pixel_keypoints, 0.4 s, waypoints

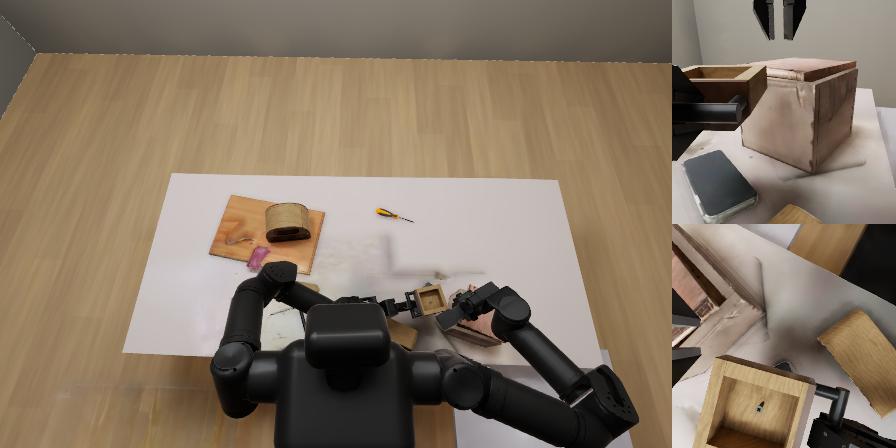R 413 291 1146, 1 40 92, -47 -81 36, 16. L 266 290 1217, 93 -5 38, -31 45 84, 14. Camera 1375, -2 -40 -92

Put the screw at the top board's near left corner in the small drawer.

R637627528629645524621627527 L545629500573622495575620505
